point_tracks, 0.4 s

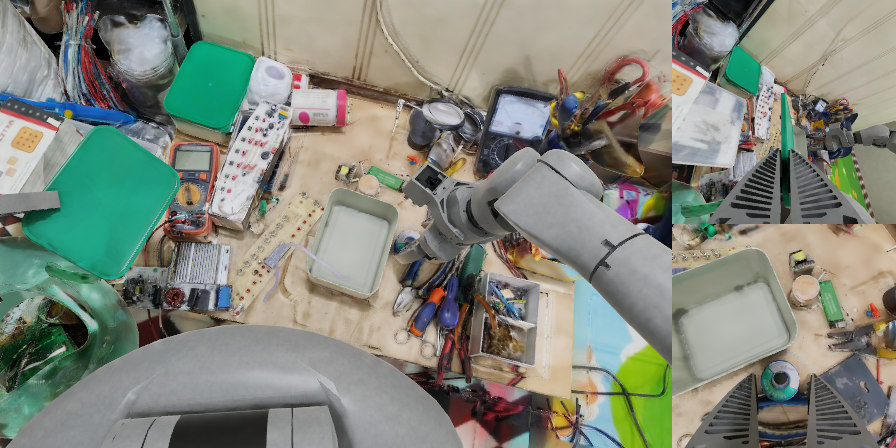R 139 31 852, -23 20 95, 66 -69 30, 70. L -345 -27 565, 71 -16 68, 68 -6 -73, 9. Camera 835, 7 -35 -94
0: (443.8, 228.2, 0.737)
1: (398.4, 259.1, 0.838)
2: (429.4, 223.9, 0.865)
10: (-89.9, 216.8, 0.483)
11: (47.1, 200.0, 0.555)
12: (41.2, 202.3, 0.576)

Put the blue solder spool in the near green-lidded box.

0: (441.3, 229.5, 0.743)
1: (397.7, 259.2, 0.845)
2: (426.3, 226.9, 0.870)
10: (-89.9, 216.7, 0.483)
11: (46.2, 200.4, 0.558)
12: (42.1, 201.9, 0.573)
